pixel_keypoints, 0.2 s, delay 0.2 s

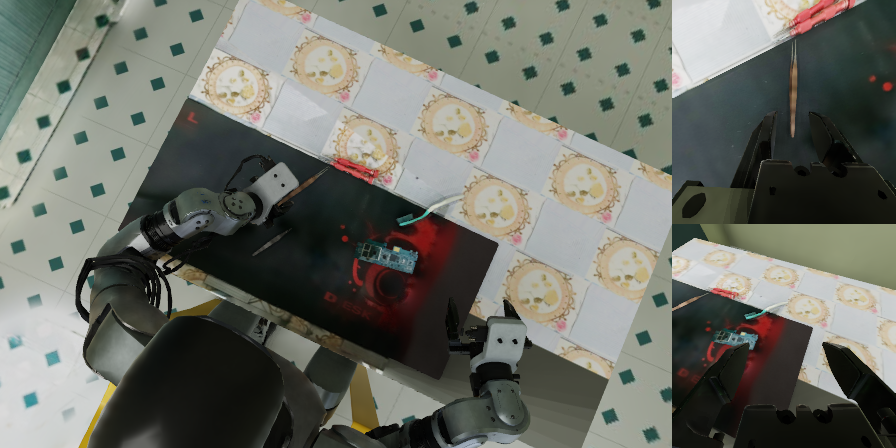R 232 132 681, 4 -74 67, 100 6 1, 82. L -101 -54 811, 42 -22 88, 59 80 -8, 35. Camera 840, 0 -9 -100

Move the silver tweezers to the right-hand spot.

R658730500 L412476517456474516443444515
